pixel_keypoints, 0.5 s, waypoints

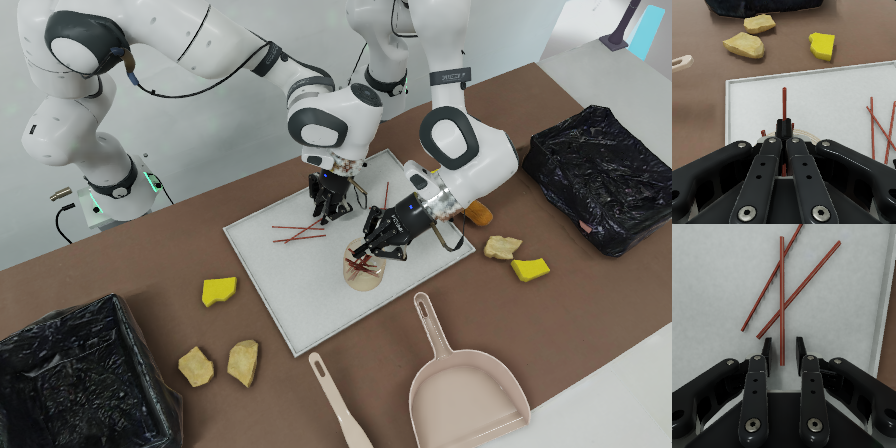R -35 -18 1115, -28 67 69, -61 -68 41, 27. L 47 58 932, -76 56 33, -37 -80 48, 2. Camera 961, 0 -52 -85

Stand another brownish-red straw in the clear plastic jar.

R500435501492497503482481500 L573500503523544499526554502
